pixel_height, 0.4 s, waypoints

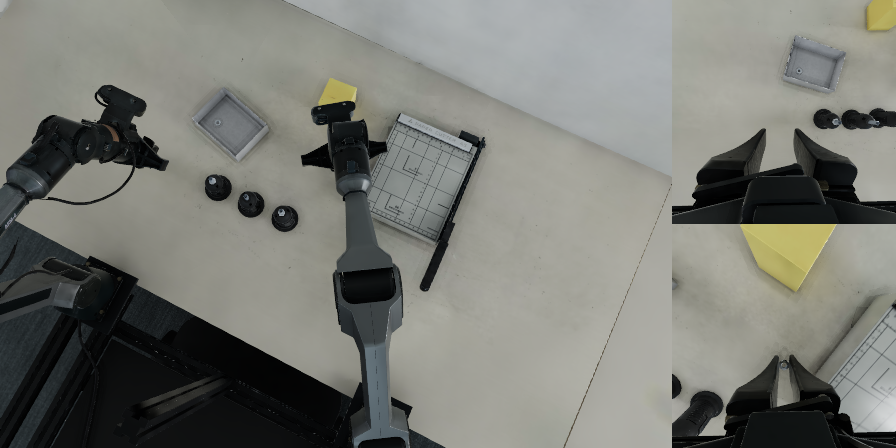R 15 1058 341, -1 99 15, 99 -1 16, 11. L -357 959 334, 14 95 28, 89 0 -46, 34. Camera 1101, 0 98 19, 100 0 0

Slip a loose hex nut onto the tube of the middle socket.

R343160043500500500489 L141145146503498498501
